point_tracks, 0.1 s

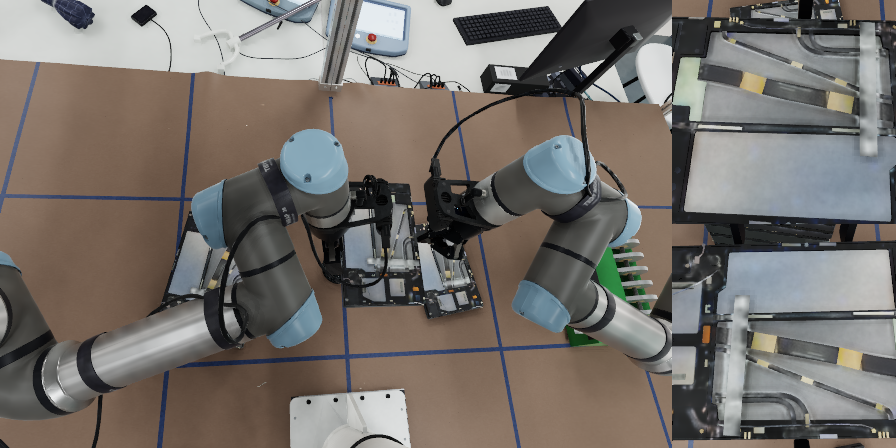R 170 28 782, -41 35 85, -6 -93 36, 0. L -2 34 763, 8 36 93, 6 93 -36, 88. Camera 980, 17 -37 -92
0: (466.8, 216.0, 0.680)
1: (425.2, 243.7, 0.778)
2: (423.9, 233.9, 0.785)
10: (329.0, 218.1, 0.651)
11: (336.9, 269.8, 0.743)
12: (333.5, 215.5, 0.782)

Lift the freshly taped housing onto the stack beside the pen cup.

0: (464.0, 216.9, 0.673)
1: (422.0, 244.9, 0.770)
2: (420.5, 235.0, 0.778)
10: (327.6, 217.0, 0.645)
11: (336.1, 269.3, 0.737)
12: (333.0, 214.6, 0.776)
